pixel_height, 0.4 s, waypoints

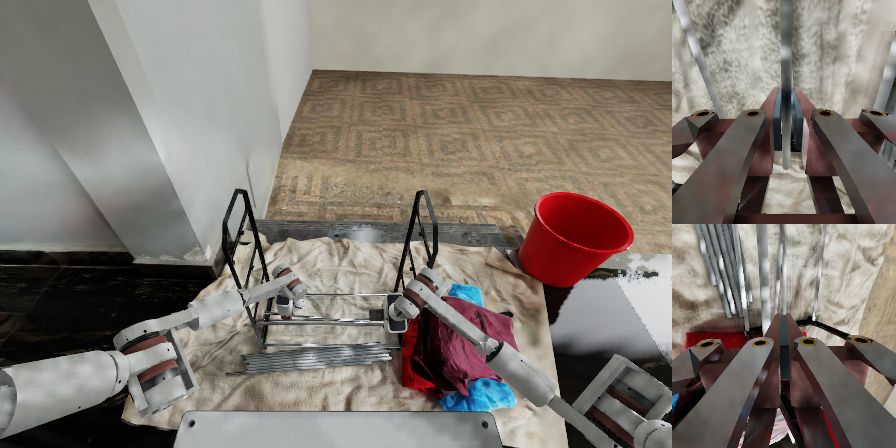R 139 825 450, 2 90 43, -2 -43 90, 0. L -158 968 540, -6 98 17, -9 17 -98, 8. Base. Camera 1031, 0 71 71, 100 0 0

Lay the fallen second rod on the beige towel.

R386317206500499500500 L288310074509500500492 B500500500
